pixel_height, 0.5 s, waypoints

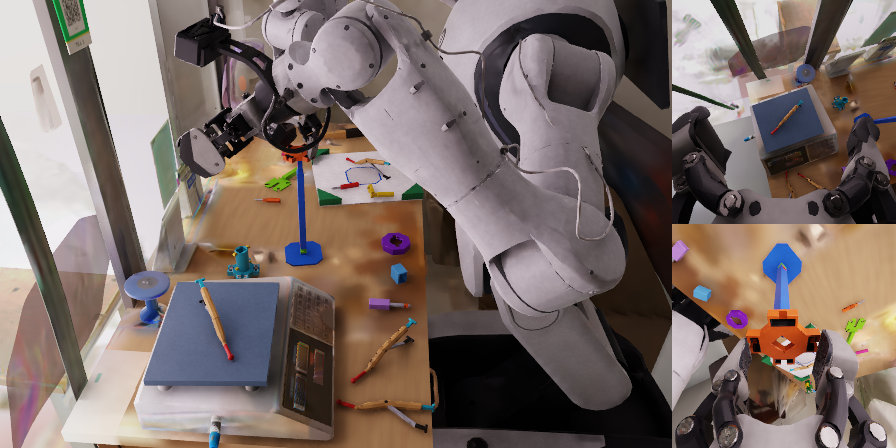R -76 555 1041, -1 100 2, -79 -2 61, 66. L -162 347 679, -76 60 26, 32 0 95, 120. Camera 825, 0 58 82, 100 0 0

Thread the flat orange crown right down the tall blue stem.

R300156257500500500486
